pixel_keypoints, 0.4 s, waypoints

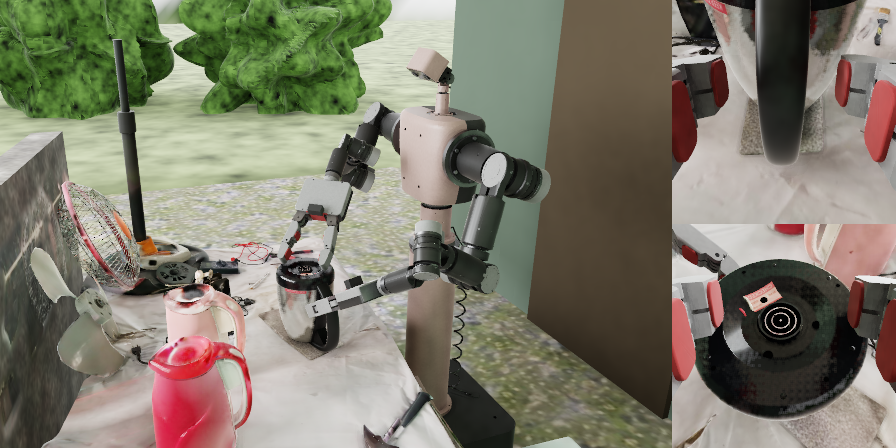R -92 104 1728, -28 85 -45, -92 -11 37, 106. L -25 217 1686, -53 27 80, 79 -19 59, 92. Camera 930, 0 -94 -34

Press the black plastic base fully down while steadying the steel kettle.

R482481503491540502448531505 L520592485513596488476614483
